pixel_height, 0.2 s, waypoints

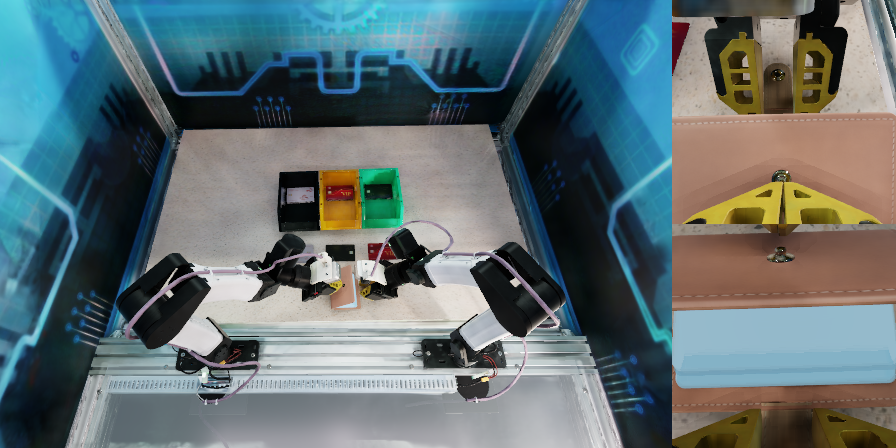R 64 929 336, -72 69 -6, -6 2 100, 20. L -6 885 331, 85 53 2, 3 -2 -100, 0. Camera 942, -1 86 50, 100 1 0

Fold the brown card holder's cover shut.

R364288014501500498489 L338284055501496501500
